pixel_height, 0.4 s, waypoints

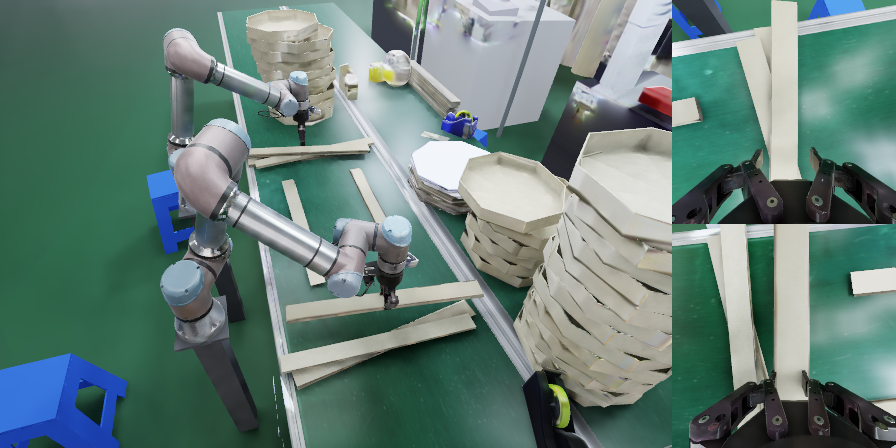R 145 957 658, 0 100 0, -15 0 99, 41. L -166 955 1571, -1 100 0, -7 0 100, 74. Camera 1047, 0 69 72, 100 1 0

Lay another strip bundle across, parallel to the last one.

R366260090500493500460 L305149043500500500499
